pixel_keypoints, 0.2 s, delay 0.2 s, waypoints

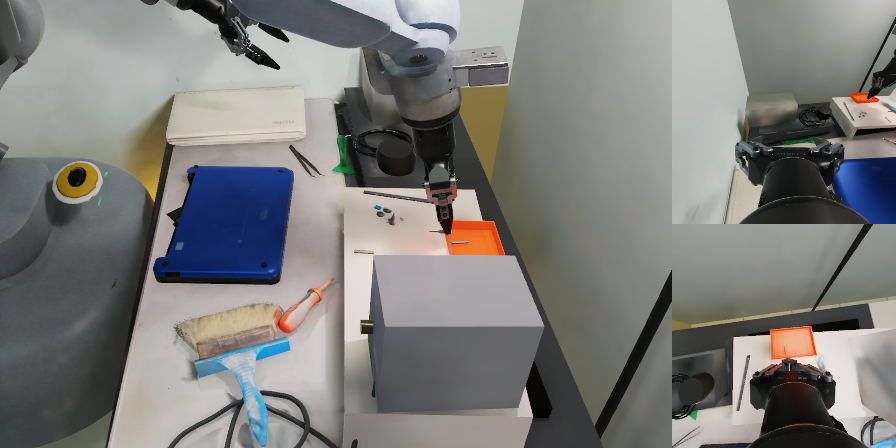R 147 5 856, 22 75 62, -7 64 -76, 3. L -87 -289 1111, 81 49 32, -9 64 -76, 103. Camera 656, 0 -77 -64

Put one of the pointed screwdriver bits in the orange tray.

R622414509631516505633529509
